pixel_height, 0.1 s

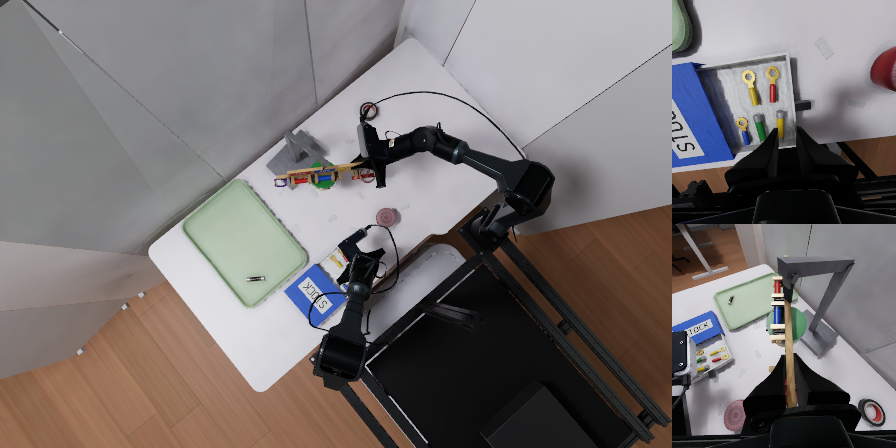R 54 1051 309, -74 67 -11, -15 0 99, 8. L 72 1217 39, 0 100 5, 82 -3 57, 22. Camera 1284, 0 99 14, 100 0 0

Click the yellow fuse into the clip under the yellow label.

R355165232500500500492 L360271067493506503499
